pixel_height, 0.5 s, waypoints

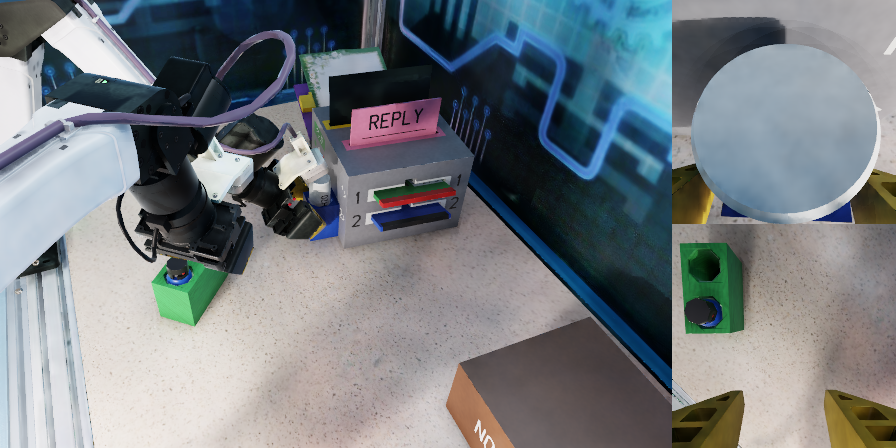R -125 460 446, 11 94 32, 95 -1 -31, 43. L -19 614 707, 74 63 25, 31 0 -95, 71. Camera 658, 2 67 74, 100 -3 0

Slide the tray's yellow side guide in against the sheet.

R211257198500500500501 L315210047500502498501
